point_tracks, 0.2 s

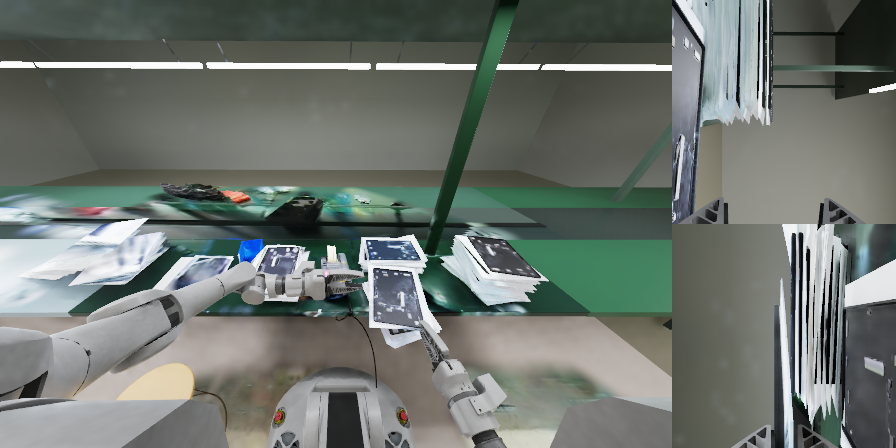R 275 324 603, -15 -50 85, 0 86 50, 9. L 77 190 640, 100 -4 7, 0 -86 -51, 44. Base. Camera 672, 0 -87 -50
0: (447.5, 369.9, 0.500)
1: (424.0, 323.5, 0.596)
2: (421.9, 329.0, 0.610)
10: (323.0, 282.8, 0.631)
11: (359.4, 273.7, 0.623)
12: (358.2, 287.2, 0.656)
base: (0.000, 0.000, 0.000)

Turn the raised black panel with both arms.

0: (457.9, 360.5, 0.503)
1: (427.6, 317.8, 0.597)
2: (426.0, 321.7, 0.607)
base: (0.000, 0.000, -0.001)
